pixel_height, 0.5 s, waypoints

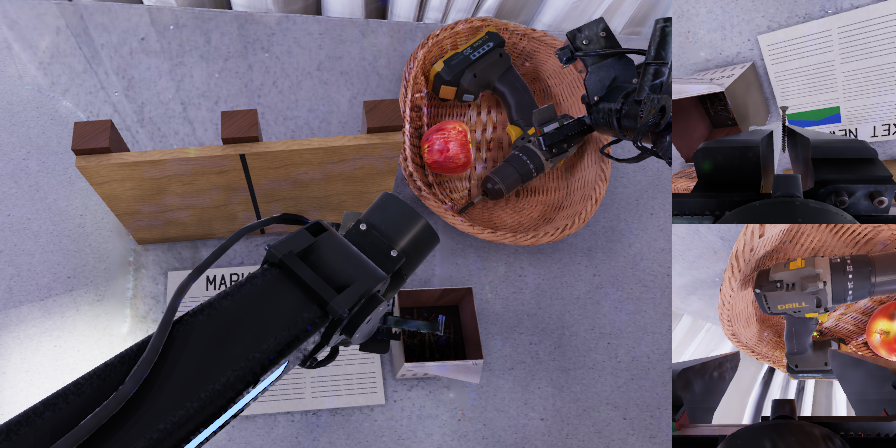R 309 581 430, -9 77 63, -91 19 -36, 83. L 31 592 150, 14 98 13, -98 12 17, 5. Camera 709, 1 91 42, 100 -1 0

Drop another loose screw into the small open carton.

R573108128500500500501 L433322102498482488495
